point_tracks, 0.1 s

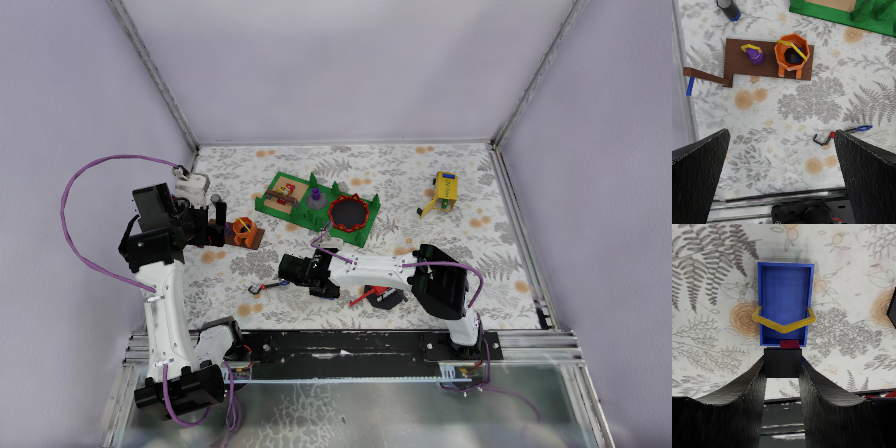R -27 183 937, 6 11 99, 99 11 -7, 27. L -315 9 811, 7 -28 96, 99 13 -3, 88. Camera 965, -2 -51 -86
0: (322.1, 292.8, 0.818)
1: (318.0, 287.9, 0.939)
2: (334.7, 290.0, 0.936)
10: (181.8, 244.3, 0.696)
11: (228.7, 230.7, 0.810)
12: (185.4, 224.7, 0.813)

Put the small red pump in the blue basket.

0: (323.2, 293.7, 0.829)
1: (325.2, 286.3, 0.950)
2: (332.1, 287.1, 0.948)
10: (183.9, 243.7, 0.707)
11: (230.0, 226.6, 0.817)
12: (186.9, 223.9, 0.823)
